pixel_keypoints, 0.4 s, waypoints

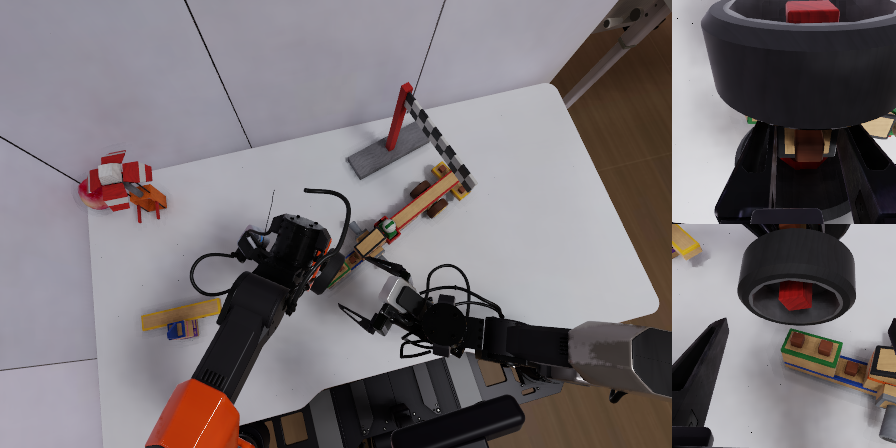R 37 105 652, -81 -36 46, 51 -81 27, 92. L -56 62 683, 11 -14 98, 57 -80 -18, 31. Camera 823, 0 -28 -96

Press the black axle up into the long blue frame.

R583637500504632499537547501 L462581497478548502472561494
